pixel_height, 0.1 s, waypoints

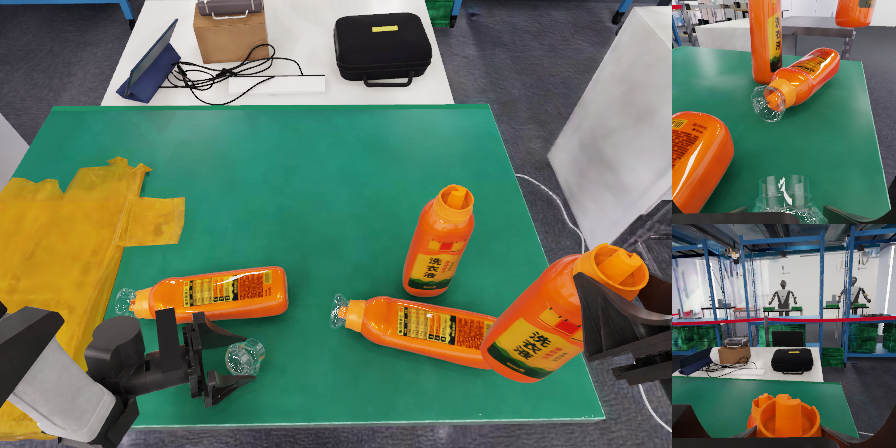R 261 341 177, -16 -11 98, 99 3 16, 49. L -150 687 208, 91 24 33, 34 -1 -94, 63. Camera 715, 1 81 58, 100 -1 0

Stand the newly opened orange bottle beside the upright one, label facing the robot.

R607282374500500500458 L244359028499500500511
